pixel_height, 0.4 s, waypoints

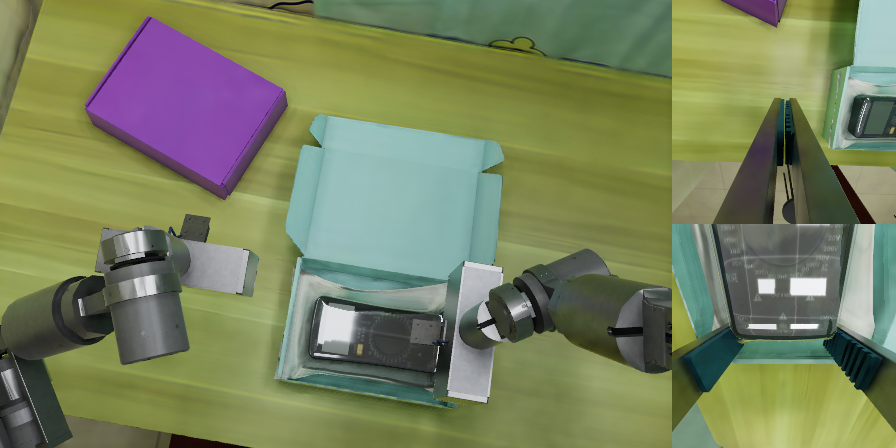R 135 1010 109, -6 100 1, 16 0 99, 73. L -153 921 184, 2 99 13, 99 0 -15, 1. Camera 1064, 0 97 25, 100 0 0

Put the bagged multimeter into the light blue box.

R448351027500500500461 L206274141500501500501
